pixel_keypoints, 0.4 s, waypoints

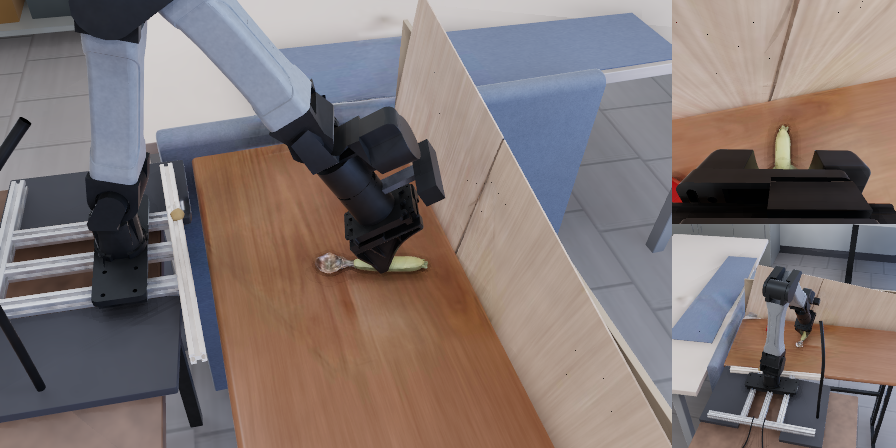R 62 51 938, 53 60 60, 2 70 -71, 20. Camera 705, 0 -72 -70

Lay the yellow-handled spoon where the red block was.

R485450475533518472535533487
